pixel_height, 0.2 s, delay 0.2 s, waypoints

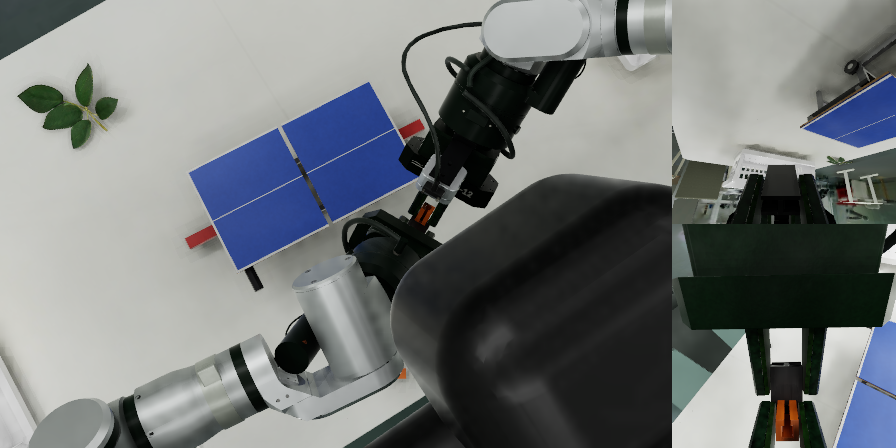R 109 981 173, -40 58 -71, -86 3 51, 14. L 91 977 143, 32 81 49, -86 4 51, 24. Camera 1167, 0 99 16, 100 0 0

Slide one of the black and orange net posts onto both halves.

R427209186500500500486 L414233190500500500514
